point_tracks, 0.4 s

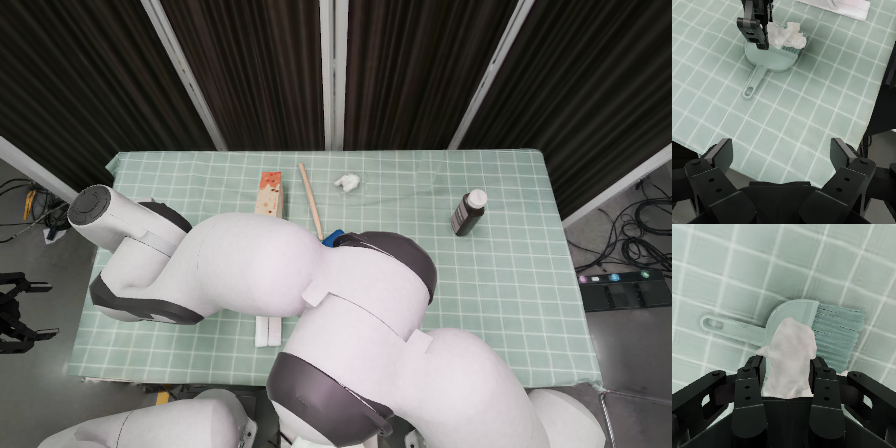R -368 97 861, 0 38 92, 97 -24 10, 36. L -551 166 724, 45 14 88, 40 85 -34, 85. Camera 915, 1 -38 -93
0: (151.9, 249.4, 0.750)
1: (163.1, 269.3, 0.858)
2: (187.8, 263.1, 0.864)
10: (-31.9, 314.3, 0.618)
11: (54.0, 335.9, 0.706)
12: (46.3, 285.3, 0.742)

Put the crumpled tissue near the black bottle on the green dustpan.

0: (159.8, 255.9, 0.792)
1: (177.1, 272.0, 0.902)
2: (185.6, 269.9, 0.904)
10: (-31.7, 314.3, 0.618)
11: (54.0, 335.8, 0.706)
12: (46.4, 285.4, 0.742)
